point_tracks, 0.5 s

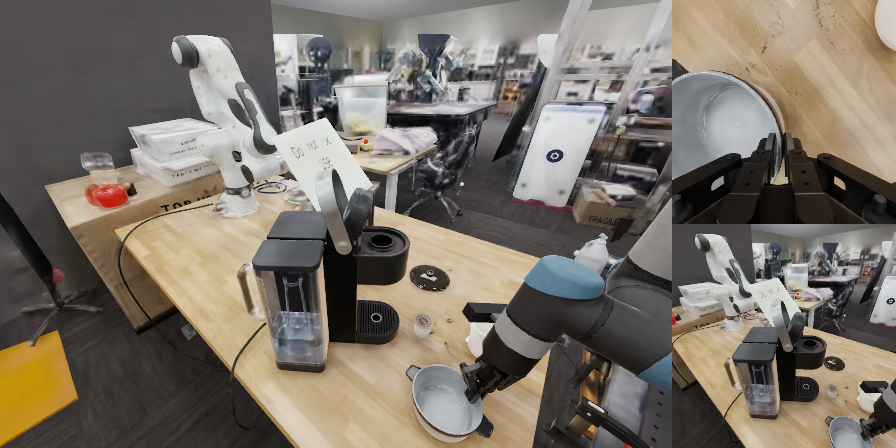R 267 322 506, -20 87 46, 97 10 24, 8. Camera 594, -3 -86 -50
0: (507.4, 352.2, 0.452)
1: (469.9, 393.2, 0.503)
2: (482.1, 392.5, 0.510)

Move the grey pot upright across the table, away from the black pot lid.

0: (507.3, 352.6, 0.452)
1: (462.4, 393.9, 0.500)
2: (489.1, 392.4, 0.514)
